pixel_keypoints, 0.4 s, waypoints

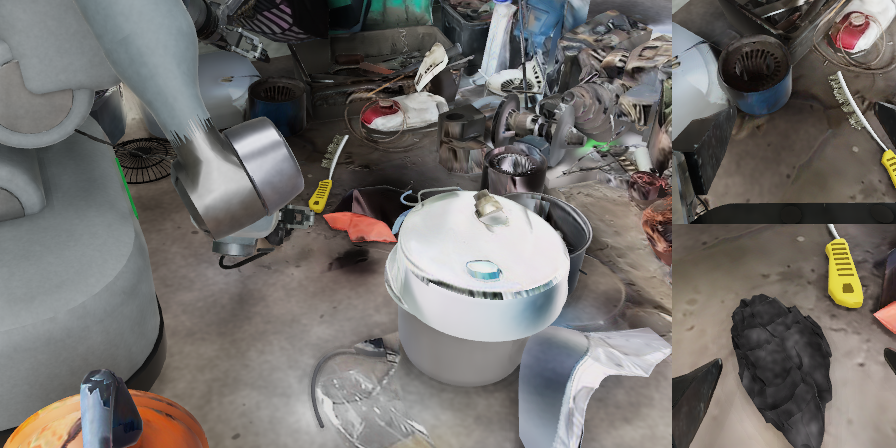R -99 -16 1453, 14 0 99, 98 10 -14, 101. L -157 -305 1498, 40 15 90, 84 33 -43, 86. Camera 904, 0 -80 -60

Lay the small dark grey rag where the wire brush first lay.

R427437473407435475479446475 L378212500438260499390238501
